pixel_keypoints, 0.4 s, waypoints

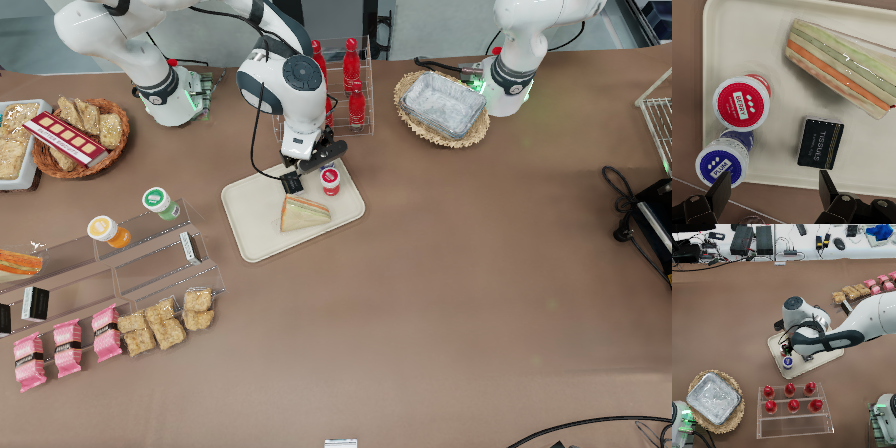R -76 -176 964, -5 26 97, -85 50 -18, 77. Camera 949, -4 -38 -92

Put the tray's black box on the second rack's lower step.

R446394536469413529435432535
